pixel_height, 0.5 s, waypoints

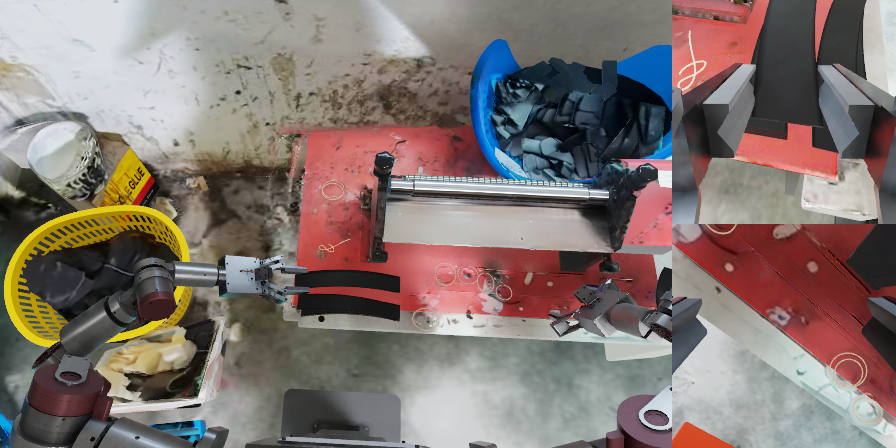R 507 1108 238, 2 95 32, 79 -21 58, 82. L -76 1180 305, 81 58 10, 12 0 -99, 35. Camera 1250, 0 94 35, 100 0 0

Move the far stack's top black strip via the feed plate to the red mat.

R569303142 L366291186501494499484
